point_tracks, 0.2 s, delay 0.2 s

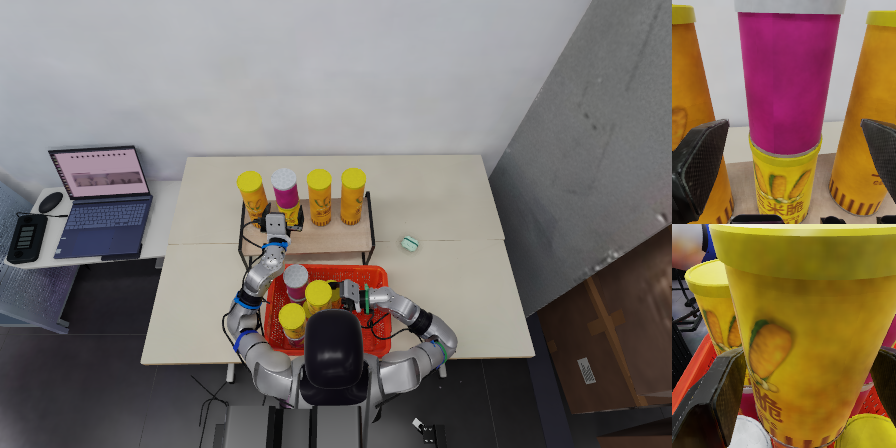R -43 210 1020, -99 7 15, 2 -86 51, 67. L -142 -47 1047, 10 -86 50, 99 9 -4, 81. Camera 1174, 1 -51 -86
0: (364.2, 299.2, 1.002)
1: (319.8, 316.6, 0.998)
2: (321.0, 286.0, 1.042)
10: (277.5, 245.4, 0.986)
11: (303.1, 209.0, 1.044)
12: (267.4, 205.7, 1.049)

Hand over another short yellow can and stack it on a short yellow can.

0: (356.8, 301.5, 1.029)
1: (313.6, 316.1, 1.028)
2: (314.8, 290.7, 1.066)
10: (282.1, 229.0, 1.013)
11: (304.1, 193.3, 1.074)
12: (268.7, 192.3, 1.074)
